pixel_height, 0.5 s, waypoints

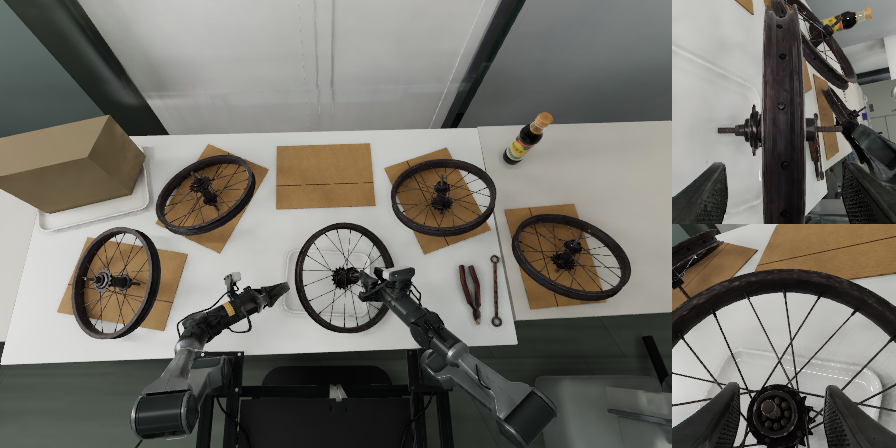R 106 1018 233, -52 50 69, 83 46 30, 44. L -135 1026 196, 80 32 50, 43 -90 -11, 61. Camera 1193, 1 94 35, 100 -1 0

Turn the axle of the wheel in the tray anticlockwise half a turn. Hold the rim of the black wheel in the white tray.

R374268184448541531499 L280288166500500500501
